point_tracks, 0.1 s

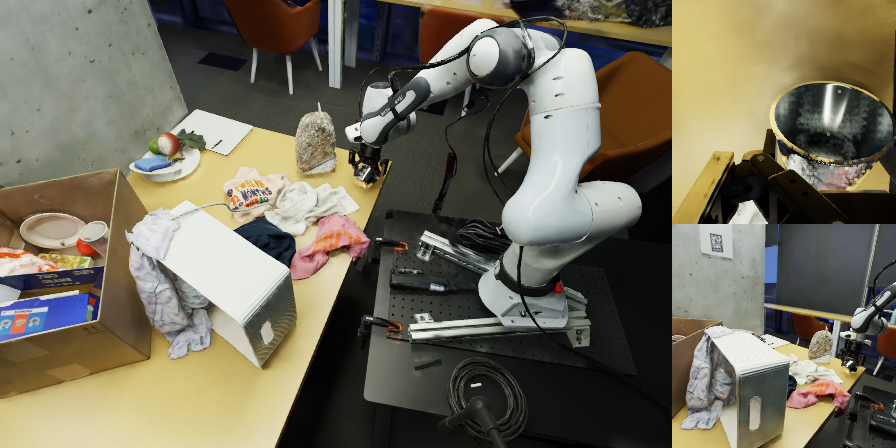R 106 -167 1314, -8 71 70, 86 41 -32, 74. Camera 980, 0 -61 -79
0: (370.0, 149.8, 1.230)
1: (353.9, 173.2, 1.329)
2: (376.7, 182.9, 1.299)

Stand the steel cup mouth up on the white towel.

0: (368.6, 149.5, 1.208)
1: (358.9, 173.1, 1.310)
2: (372.5, 178.0, 1.295)
